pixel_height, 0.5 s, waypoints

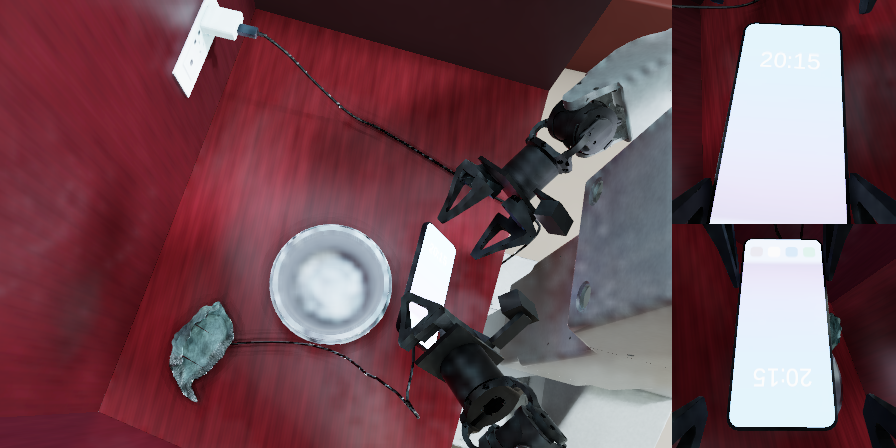R 174 682 213, -71 34 -62, -64 -67 37, 88. L 119 678 105, -30 62 73, 67 68 -30, 78. Camera 835, 0 95 32, 100 0 0

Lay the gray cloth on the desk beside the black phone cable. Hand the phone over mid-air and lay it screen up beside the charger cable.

R441251137499500499502 L428313157500500500459
